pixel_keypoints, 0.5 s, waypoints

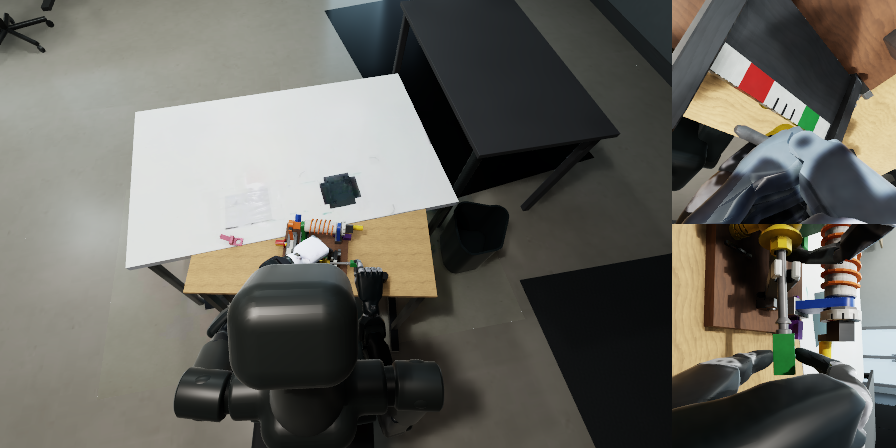R 64 134 1113, -40 -49 77, 3 -85 -52, 16, tips -22 109 163, -23 146 180, -27 98 112, -46 102 113, -63 103 107. L -38 130 1118, 44 61 66, 70 -70 17, 32, tips 47 108 159, 50 163 163, 42 111 103, 62 113 95, 77 117 89. Camera 1125, 2 -47 -88

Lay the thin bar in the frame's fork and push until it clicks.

R532594500515563496515557504t500500500i500500500 L471529500493552499484565501t500500500i500500500r500500500
